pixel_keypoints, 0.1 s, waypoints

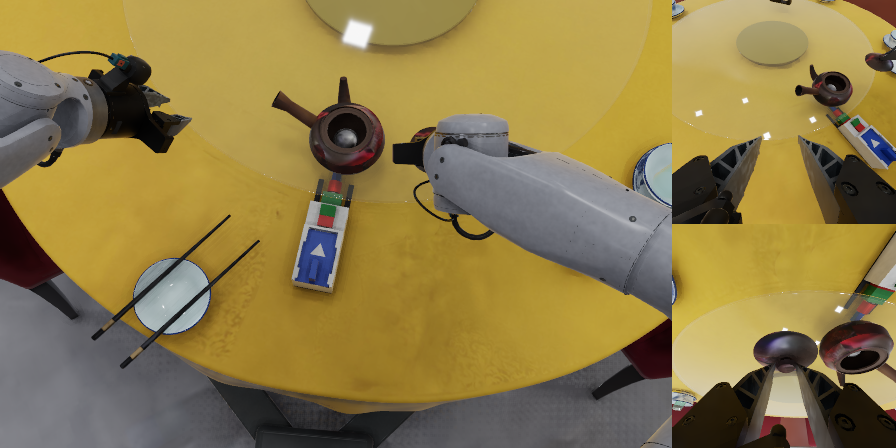R 147 -112 878, 0 -21 98, -100 2 1, 23. L -224 -152 838, 42 -17 89, 73 65 -22, 43. Camera 940, 0 -31 -95

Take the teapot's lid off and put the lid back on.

R542343502545338502524339502 L274337500353356501325318500
